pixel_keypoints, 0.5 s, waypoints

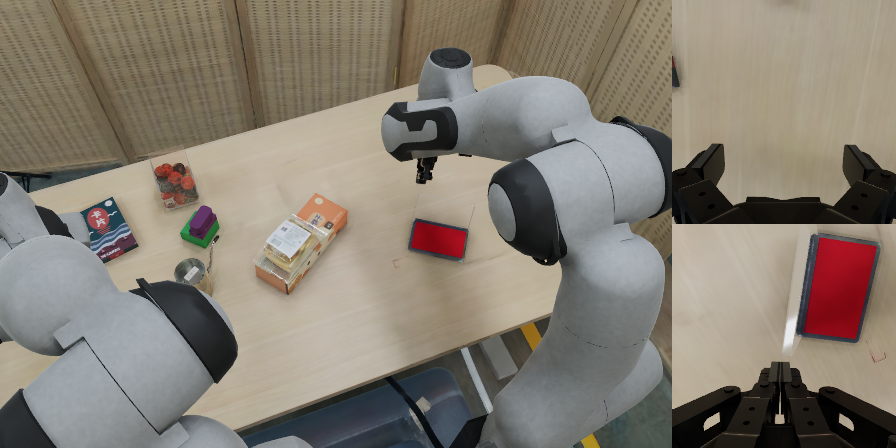R 183 -102 1332, -3 55 84, -12 83 -55, 1. L -475 126 1120, 0 53 85, 42 77 -48, 85. Camera 1219, 0 -52 -85

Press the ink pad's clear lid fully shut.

R604374514596423513595430516 L210557501242639502230571499
